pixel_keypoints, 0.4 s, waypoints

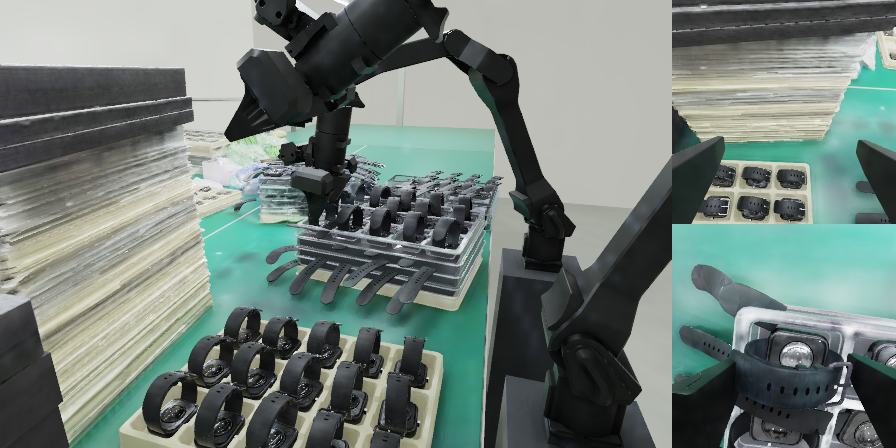R -25 -24 804, -14 92 37, 32 -31 89, 66. L -83 -103 469, -76 49 43, 30 -32 90, 86. Camera 353, 0 -95 -33

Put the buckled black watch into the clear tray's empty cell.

R497375494479484491496462497 L509244500
